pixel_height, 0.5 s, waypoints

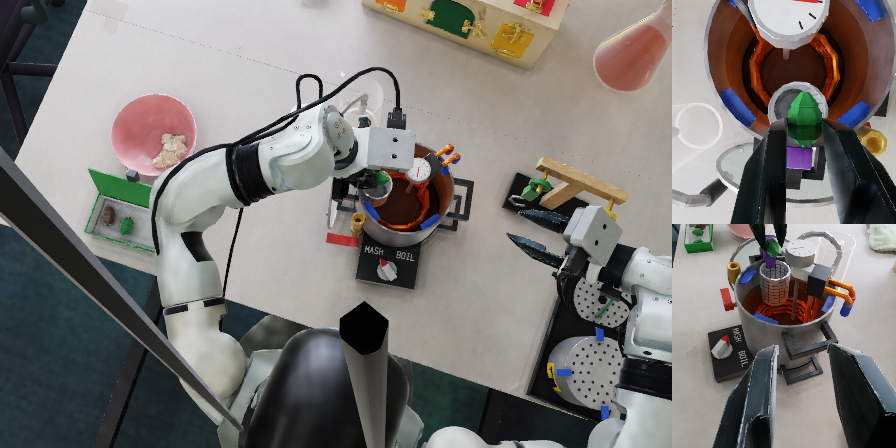R 232 725 142, -78 42 46, 51 0 86, 26. L 50 771 220, 44 90 -5, -9 -1 -100, 18. Camera 936, 0 98 20, 100 0 0

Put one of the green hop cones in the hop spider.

R522227211500500500501 L375175168502501500488
